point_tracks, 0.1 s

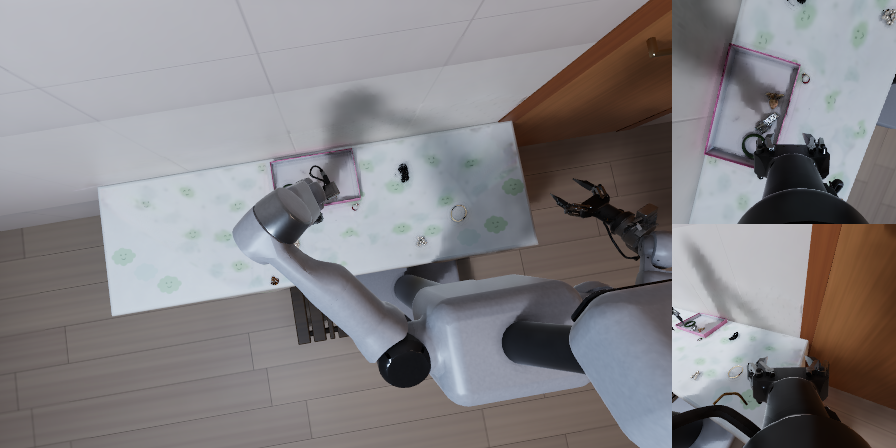R 710 -113 1067, -45 -60 66, 84 -54 8, 88. L -81 -51 1223, -1 8 100, 45 89 -7, 67. Camera 1284, 0 -8 -100
0: (600.6, 209.6, 0.988)
1: (550.0, 196.8, 1.063)
2: (577.2, 178.4, 1.072)
10: (311.3, 205.3, 1.103)
11: (318.8, 220.7, 1.220)
12: (308.0, 199.0, 1.226)

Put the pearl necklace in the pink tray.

10: (308.5, 209.6, 1.102)
11: (316.8, 224.5, 1.218)
12: (305.1, 202.8, 1.224)
